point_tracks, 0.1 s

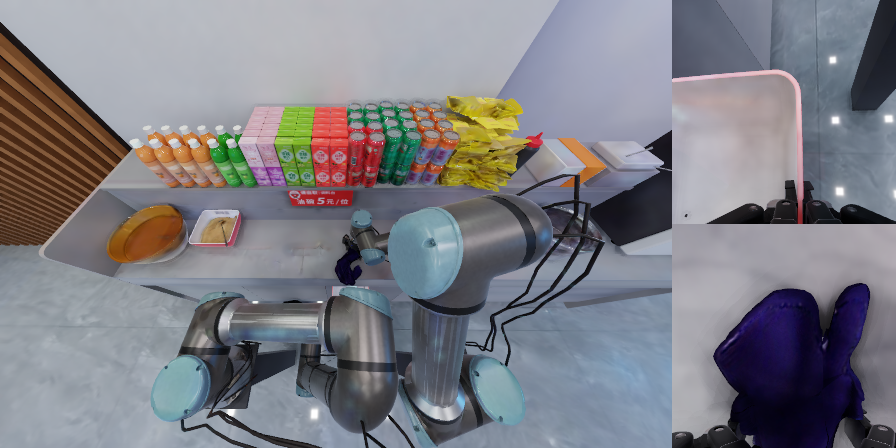R 93 147 938, 0 54 84, 77 54 -35, 78. L 77 486 934, 26 33 91, 0 94 -34, 6. Camera 877, 0 -54 -84
0: (356.8, 242.3, 0.838)
1: (346.9, 247.7, 0.955)
2: (362.5, 259.3, 0.921)
10: (346.6, 325.8, 0.825)
11: (351.6, 324.7, 0.930)
12: (351.5, 318.9, 0.938)

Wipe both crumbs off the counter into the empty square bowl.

0: (356.5, 241.0, 0.840)
1: (346.6, 246.4, 0.958)
2: (362.3, 258.0, 0.924)
10: (346.6, 325.8, 0.825)
11: (351.6, 324.0, 0.930)
12: (351.5, 319.5, 0.937)
